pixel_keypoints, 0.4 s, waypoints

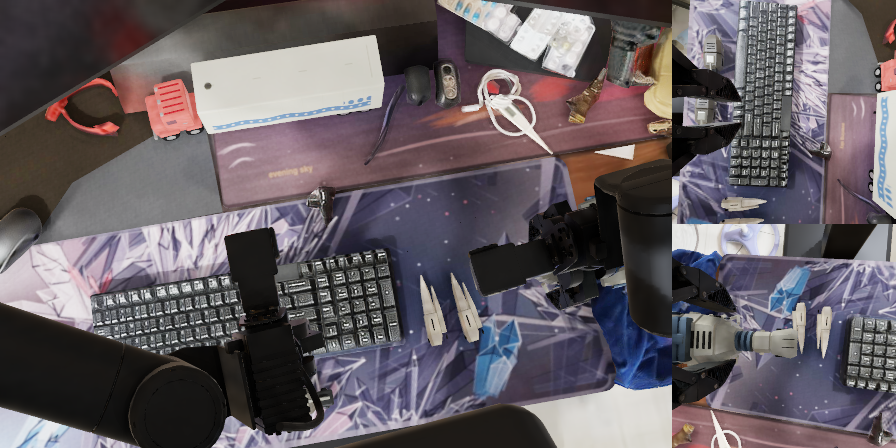R 253 45 1003, 0 20 98, -27 -94 19, 63. L -66 127 958, -4 -1 100, 98 -20 4, 29. Camera 1088, 0 -20 -98

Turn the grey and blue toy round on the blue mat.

R730519501703570505703520497 L439690500465659500420673500
